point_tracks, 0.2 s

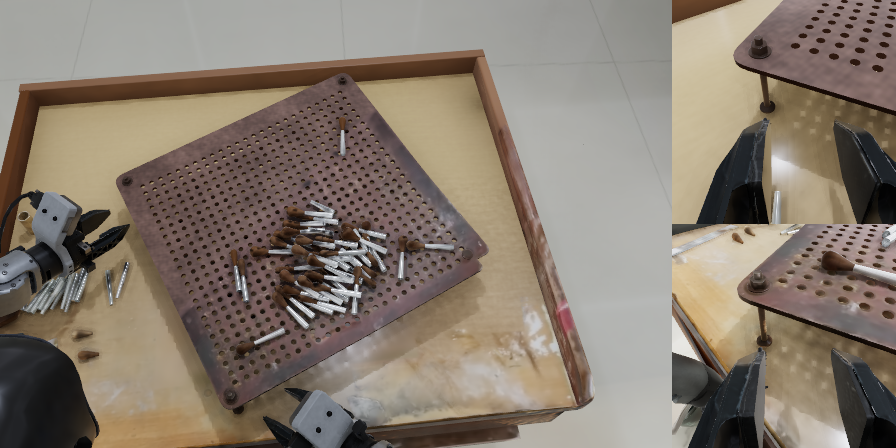R -66 223 724, -77 -28 57, 56 -72 41, 35. L -322 -3 864, 54 -46 70, 82 49 -30, 35. Camera 788, 0 -52 -86
0: (360.6, 458.0, 0.656)
1: (267.9, 427.8, 0.713)
2: (295.2, 389.1, 0.736)
10: (39.6, 264.5, 0.780)
11: (126.8, 231.6, 0.856)
12: (99.8, 212.8, 0.873)

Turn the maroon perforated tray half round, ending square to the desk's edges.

0: (352.5, 463.1, 0.655)
1: (259.0, 434.0, 0.710)
2: (286.7, 394.4, 0.734)
10: (36.4, 257.5, 0.782)
11: (122.3, 223.2, 0.859)
12: (94.2, 205.2, 0.874)
